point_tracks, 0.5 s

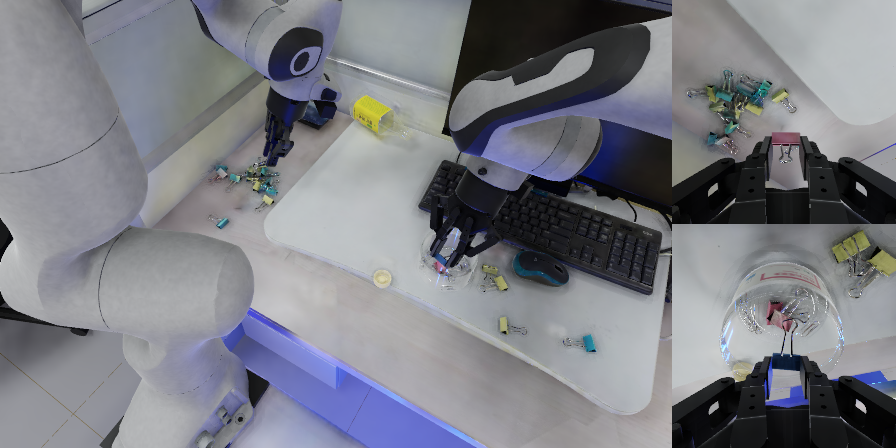R 190 49 745, -32 80 51, 66 57 -48, 25. L -133 -144 881, -34 66 67, 28 75 -60, 24. Camera 735, 0 -64 -76
0: (480.1, 194.8, 0.684)
1: (435.8, 244.9, 0.755)
2: (456.2, 260.5, 0.734)
10: (286.6, 103.9, 0.800)
11: (273.1, 160.7, 0.867)
12: (269.1, 146.8, 0.894)

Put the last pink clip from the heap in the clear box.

0: (478.7, 197.1, 0.697)
1: (433.0, 243.9, 0.772)
2: (458.9, 263.8, 0.744)
10: (302.4, 108.5, 0.762)
11: (287.4, 163.7, 0.837)
12: (285.8, 156.9, 0.850)
